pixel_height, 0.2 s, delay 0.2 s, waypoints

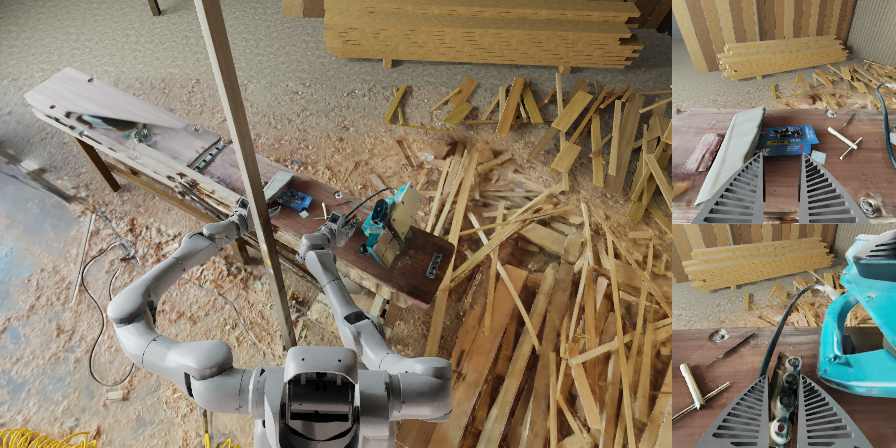R 73 1315 873, 41 60 68, 85 0 -52, 33. L -220 1227 891, 41 53 75, 88 0 -48, 41. Camera 1346, 1 83 55, 100 -2 0

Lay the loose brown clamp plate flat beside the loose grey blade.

R347228071503488499467 L272207119500500500501
